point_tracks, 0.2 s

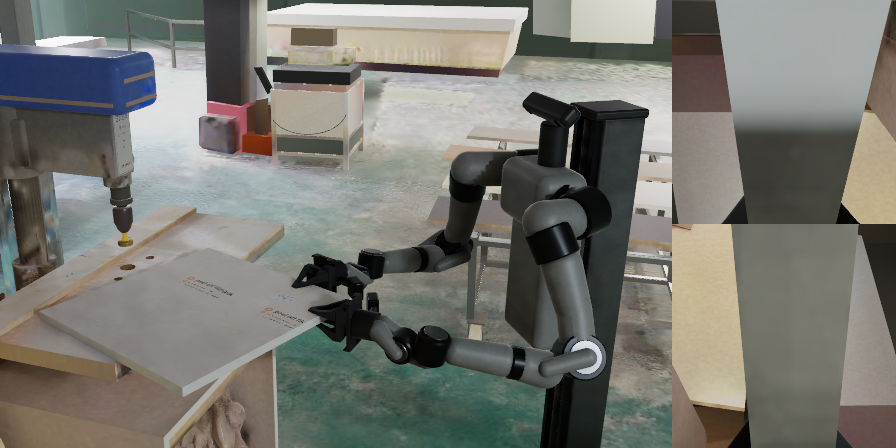R -83 142 1680, -67 25 -69, 0 -94 -34, 18. L -43 182 1570, -91 -13 40, 1 94 34, 18. Base. Camera 718, 0 -94 -34
0: (335.2, 273.6, 1.763)
1: (297.6, 298.1, 1.686)
2: (297.3, 282.0, 1.673)
10: (369.9, 325.8, 1.522)
11: (314.8, 323.4, 1.576)
12: (314.4, 306.2, 1.563)
base: (0.000, 0.000, 0.000)

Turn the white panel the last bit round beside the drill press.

0: (318.2, 266.1, 1.802)
1: (285.3, 287.7, 1.714)
2: (285.1, 279.4, 1.707)
10: (363.9, 313.8, 1.570)
11: (307.8, 310.7, 1.609)
12: (307.5, 301.9, 1.602)
